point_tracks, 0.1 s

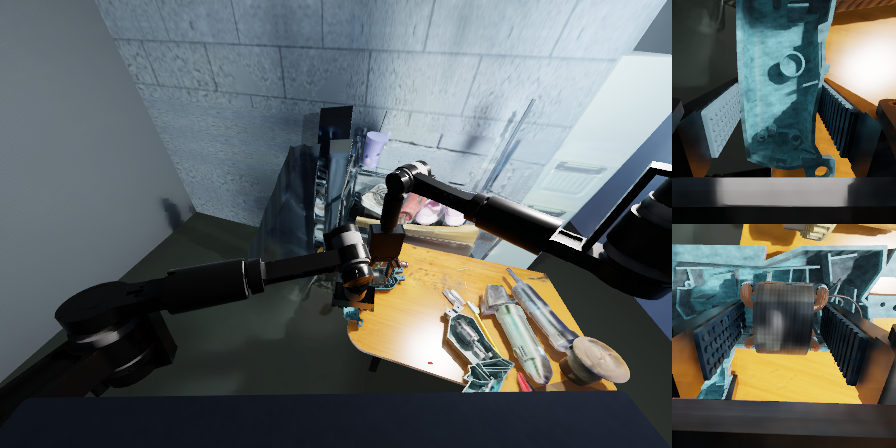R 138 168 758, -1 76 65, 100 0 2, 56. L 51 255 711, 4 47 88, 99 10 -10, 52. Base. Camera 674, 1 -76 -65
0: (382.9, 249.9, 0.680)
1: (366.2, 274.8, 0.758)
2: (388.9, 274.7, 0.759)
10: (353.5, 299.2, 0.605)
11: (363.9, 307.5, 0.708)
12: (340.8, 304.4, 0.715)
base: (0.000, 0.000, 0.000)

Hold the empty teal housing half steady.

0: (382.8, 250.4, 0.682)
1: (366.7, 275.2, 0.759)
2: (388.3, 275.1, 0.760)
10: (353.5, 299.2, 0.605)
11: (363.1, 307.4, 0.708)
12: (341.5, 304.5, 0.714)
